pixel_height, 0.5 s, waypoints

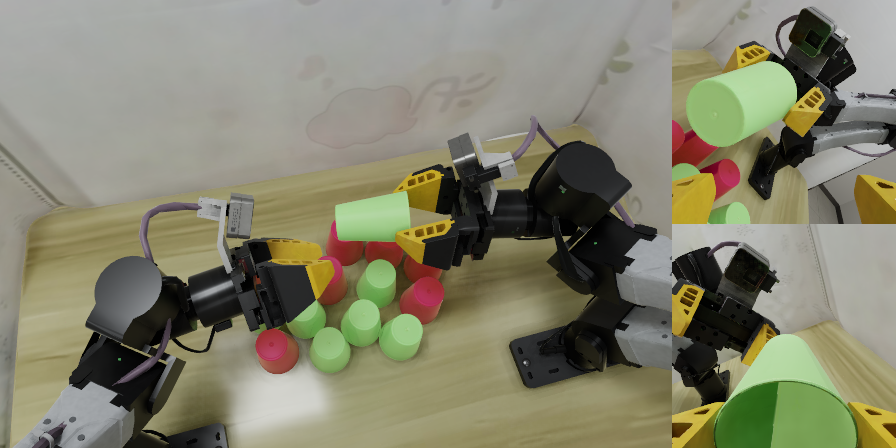R 79 504 220, -100 3 -2, -1 34 94, 58. L -22 492 162, 94 1 35, 21 -81 -54, 69. Camera 713, 0 92 38, 100 0 0

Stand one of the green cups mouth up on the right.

R467165160524551436490 L367300165494516572501
